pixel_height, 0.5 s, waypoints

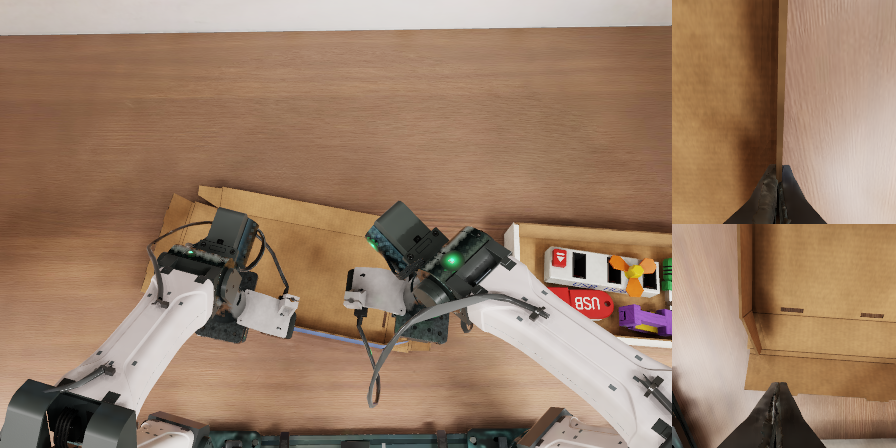R 93 766 154, -11 99 1, 16 1 99, 0. L -163 849 168, 0 100 0, -20 0 -98, 3. Camera 886, -1 94 35, 100 1 0

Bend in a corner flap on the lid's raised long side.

R404354063498505486500 L238319030498500501497
